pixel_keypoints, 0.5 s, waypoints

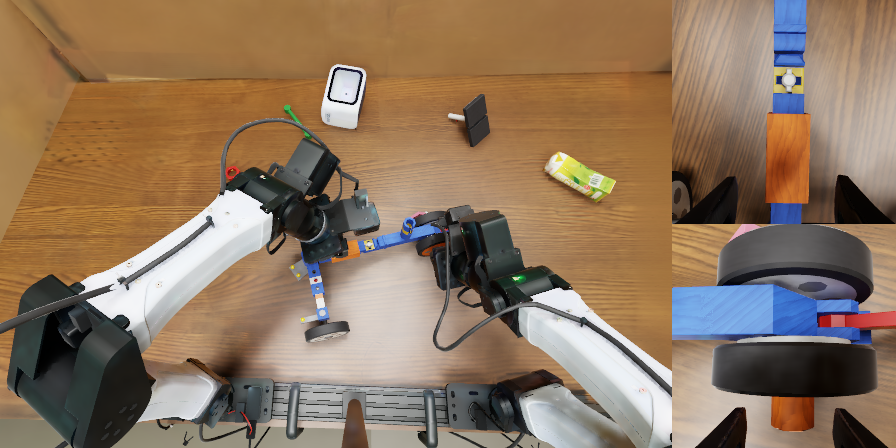R 208 60 705, -13 -11 98, 97 -21 11, 43. L 4 31 664, 42 27 87, 23 89 -39, 44. Camera 748, -5 -38 -92

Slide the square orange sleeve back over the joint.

R633565534590551530618541528 L470499500506548502498504498
